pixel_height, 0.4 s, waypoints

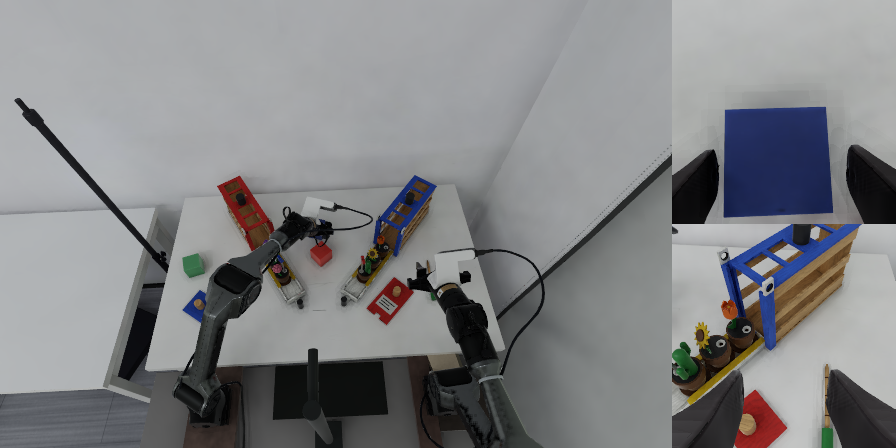R 217 805 412, -10 56 82, 99 0 12, 45. L -85 988 650, 14 85 51, 97 -1 -26, 69. Camera 1032, -2 83 56, 100 2 0

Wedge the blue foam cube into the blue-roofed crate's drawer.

R429267227500500500499 L316228035501500501501
